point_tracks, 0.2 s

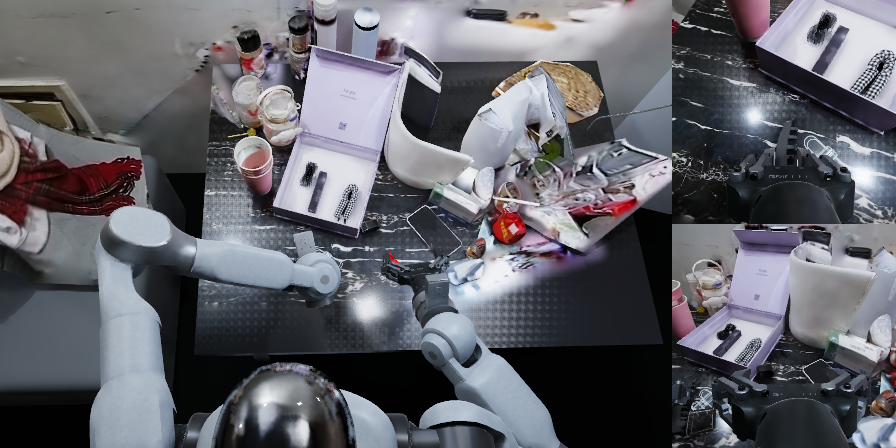R 160 49 1271, -13 -55 82, 99 -11 8, 102. L -79 89 1424, -13 -6 99, 97 -23 11, 30. Camera 1371, 2 -37 -93
0: (421.6, 280.0, 1.172)
1: (380.9, 249.2, 1.266)
2: (434.4, 242.8, 1.276)
10: (308.0, 266.1, 1.305)
11: (314.0, 257.1, 1.427)
12: (294.4, 261.8, 1.421)

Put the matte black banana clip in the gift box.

10: (308.1, 265.5, 1.305)
11: (308.3, 257.8, 1.425)
12: (300.5, 259.7, 1.422)
